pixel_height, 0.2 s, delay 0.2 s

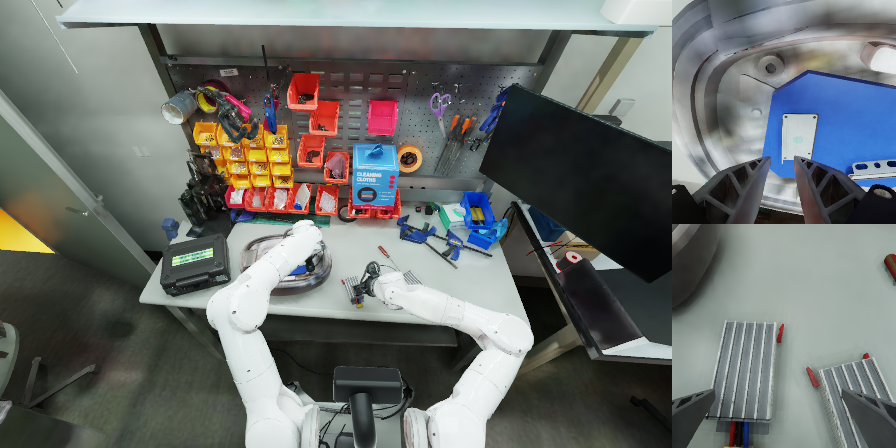R 118 1029 586, -21 82 54, 94 2 33, 83. L -127 973 694, -12 91 40, -96 0 -29, 15. Camera 1112, 0 75 66, 100 0 0

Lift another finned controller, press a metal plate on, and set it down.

R355287082499506498501 L305255139500500500501
